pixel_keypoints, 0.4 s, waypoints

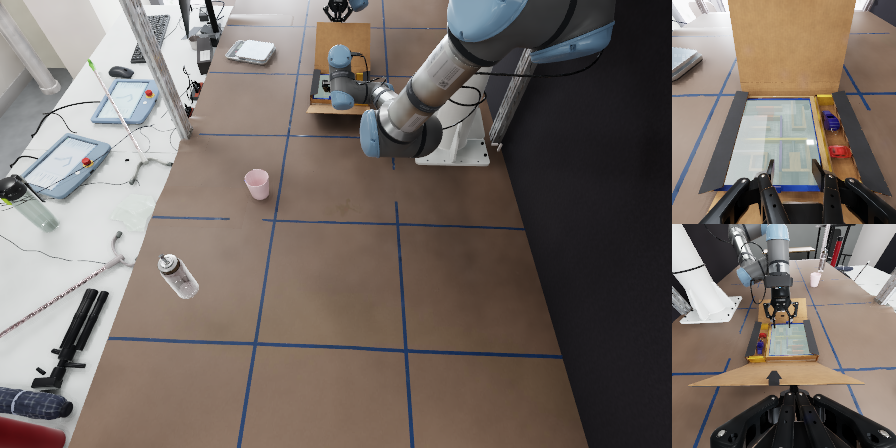R 6 -820 1620, -3 97 24, -100 -5 4, 0. L 19 -533 1565, 3 4 100, 100 4 -3, 60. Camera 1020, -1 -57 -82

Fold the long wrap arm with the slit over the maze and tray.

R502169490504216490499216490 L505288502513306501497306502
